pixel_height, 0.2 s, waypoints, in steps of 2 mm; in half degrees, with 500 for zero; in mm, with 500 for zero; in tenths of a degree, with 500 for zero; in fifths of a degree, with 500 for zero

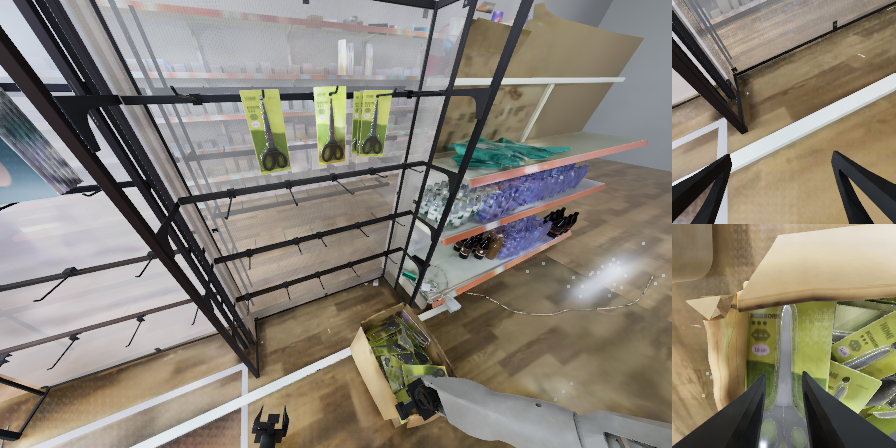R 308 1012 203, 0 99 13, -37 -12 92, 33. L -278 1110 196, -13 37 92, 96 28 2, 89. Base. Head -9 35. Camera 1257, -1 58 81, 100 1 0

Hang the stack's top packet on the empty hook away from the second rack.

R416400120500500499501 L274409073500500500499 B500500500
